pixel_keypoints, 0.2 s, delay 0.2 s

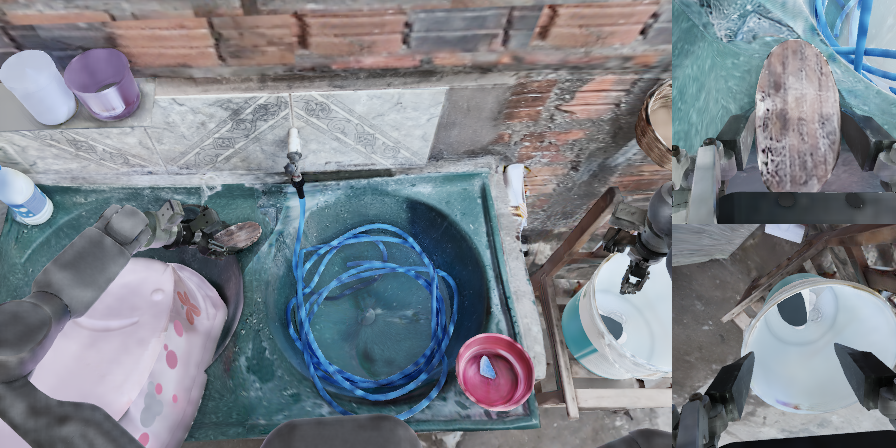R 633 119 1108, 18 49 85, 49 -80 35, 69. L -246 35 1252, 61 8 79, 42 81 -41, 64. Camera 1124, -2 -45 -89

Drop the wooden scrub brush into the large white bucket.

R769522481733582485746528491 L358514490403530498396508485
